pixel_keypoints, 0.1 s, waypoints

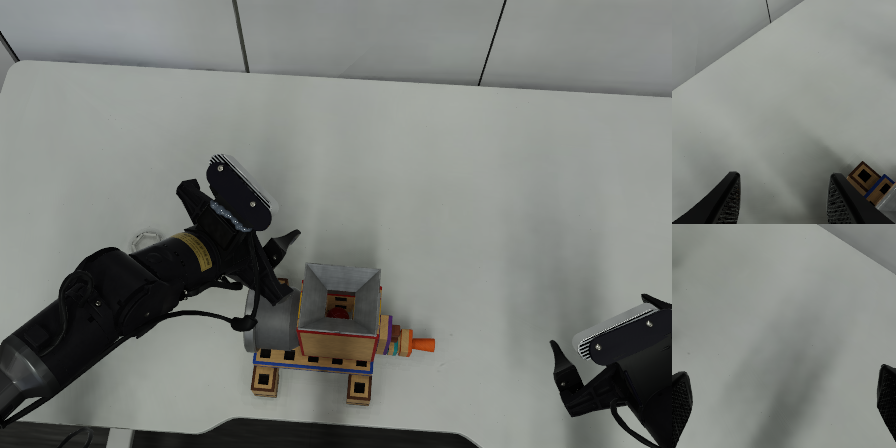R 279 110 691, -9 -39 91, 88 -46 -11, 98. L -69 -2 743, 52 -27 81, 66 73 -18, 45. Camera 943, 0 -40 -92

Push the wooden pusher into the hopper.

R830769501717693500817620501 L343512544427474543383416532
